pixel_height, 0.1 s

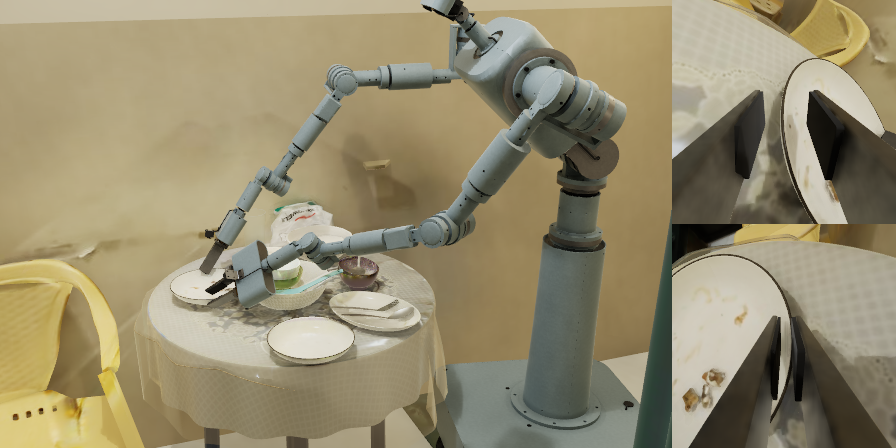R -366 840 1943, -51 79 -33, -21 26 94, 8. L -316 839 1751, -81 56 16, -22 -55 80, 34. Camera 882, 0 34 94, 100 0 0

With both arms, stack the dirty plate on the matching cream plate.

R206268042500500500495 L213297044500500500492
